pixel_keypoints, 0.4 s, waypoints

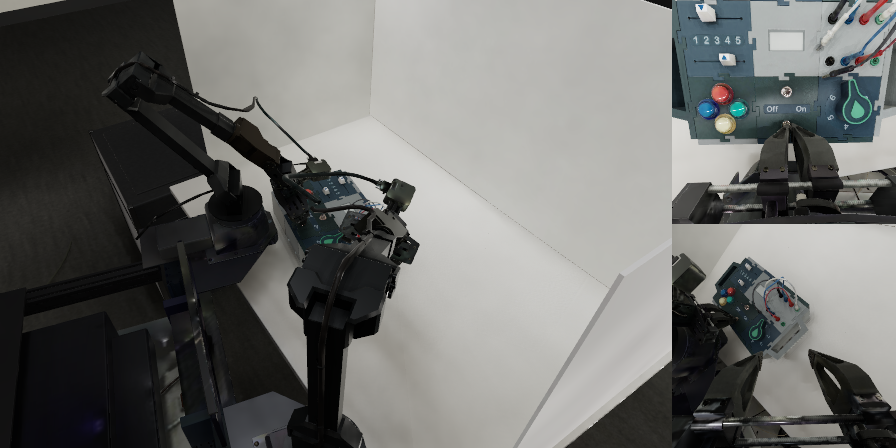R 73 41 1017, -6 15 99, 91 42 -1, 68. L -87 -13 1207, 26 60 76, 40 65 -65, 0. Camera 945, 0 -71 -70

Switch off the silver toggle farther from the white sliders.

R544519500 L450436469471498461462474483
